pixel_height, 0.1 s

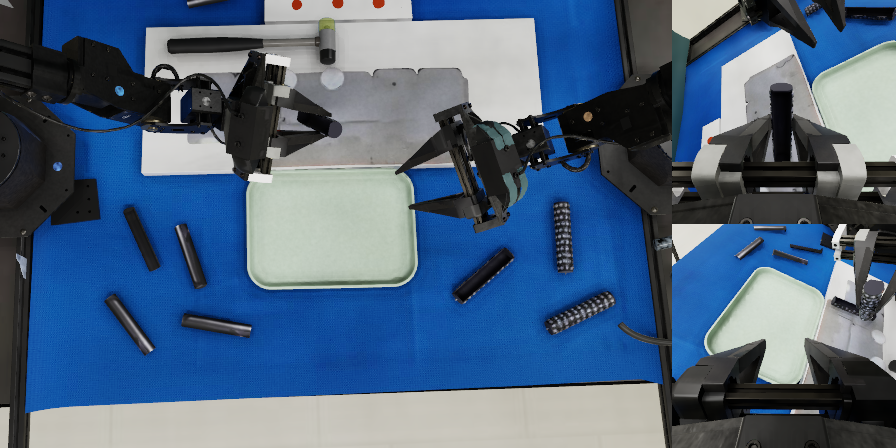R 96 810 200, -86 48 -20, -35 -25 90, 41. L -23 800 280, 88 48 6, -18 43 -88, 18. Camera 925, 0 98 19, 100 0 0

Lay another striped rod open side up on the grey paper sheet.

R427203101512489486501 L322123107511506515486
